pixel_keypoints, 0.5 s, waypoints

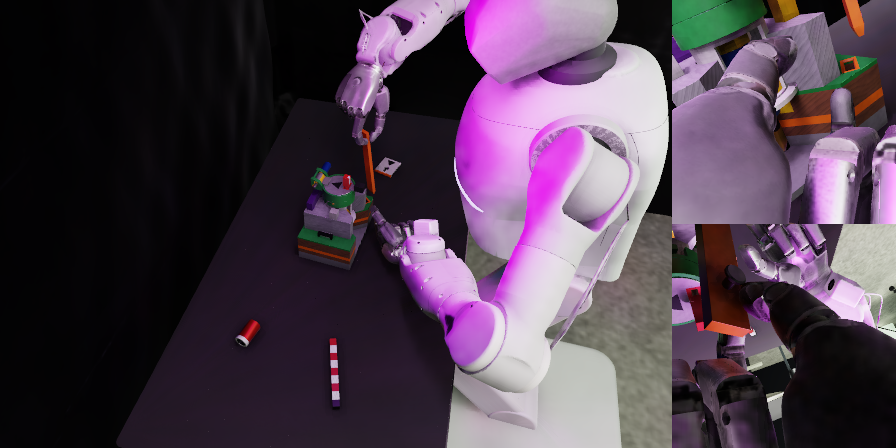R 74 -186 1195, 13 82 55, 86 -37 34, 6, tips -43 -86 195, -42 -97 193, -28 -77 98, -6 -78 91, 12 -85 82. L 98 -26 1253, -36 -85 39, 24 32 92, 38, tips -50 73 197, -48 120 197, -26 79 99, -6 81 93, 13 87 83. Camera 994, 0 -69 -72

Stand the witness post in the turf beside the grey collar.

R534312500530388505537386503t500501500i500500500 L562549500543490503539476497t500501500i500499500
